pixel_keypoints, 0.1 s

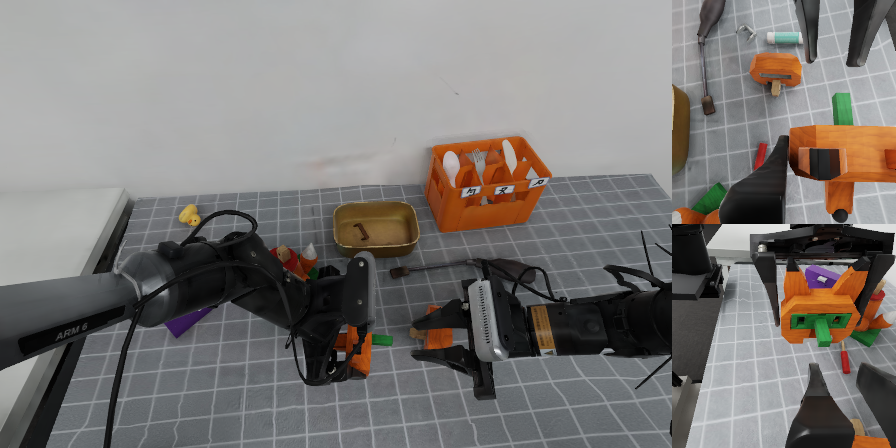R 111 152 492, -87 24 44, 8 -80 59, 31. L 28 154 503, 58 52 63, -9 81 -58, 82. Camera 616, -3 -66 -75

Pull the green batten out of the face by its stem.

R679657493581699498579646492 L463621500519707525522640478
